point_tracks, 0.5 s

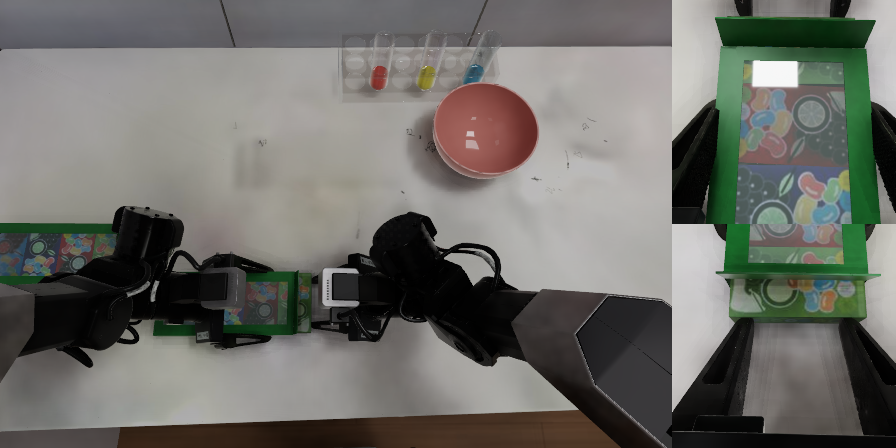R -22 107 601, -80 18 58, -1 -96 29, 52. L -101 108 602, 80 17 58, 1 95 -30, 87. Camera 622, 0 -31 -95
0: (396.9, 294.2, 0.532)
1: (320.0, 329.2, 0.590)
2: (320.1, 276.1, 0.611)
10: (174.0, 296.3, 0.532)
11: (260.9, 343.4, 0.586)
12: (263.9, 265.0, 0.618)

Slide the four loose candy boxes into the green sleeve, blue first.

0: (383.2, 294.8, 0.531)
1: (307.9, 329.8, 0.590)
2: (308.4, 277.6, 0.611)
10: (174.4, 296.5, 0.534)
11: (260.6, 342.7, 0.588)
12: (263.5, 266.4, 0.620)
